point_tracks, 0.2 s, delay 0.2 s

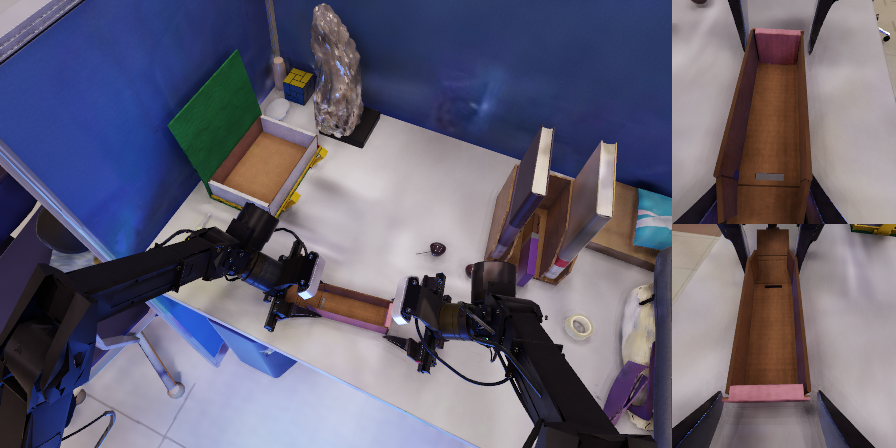R 101 166 748, -76 10 64, 29 -83 48, 68. L -30 139 776, 79 48 39, -26 83 -50, 49. Camera 747, 0 -51 -86
0: (459.3, 322.3, 0.671)
1: (388.2, 343.8, 0.727)
2: (399.5, 296.3, 0.769)
10: (262.3, 272.4, 0.730)
11: (313.9, 319.1, 0.759)
12: (324.4, 284.0, 0.793)

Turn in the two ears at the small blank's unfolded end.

0: (456.7, 322.8, 0.672)
1: (384.8, 344.1, 0.724)
2: (396.1, 296.7, 0.768)
10: (262.3, 272.4, 0.730)
11: (314.7, 316.5, 0.762)
12: (323.7, 286.4, 0.791)
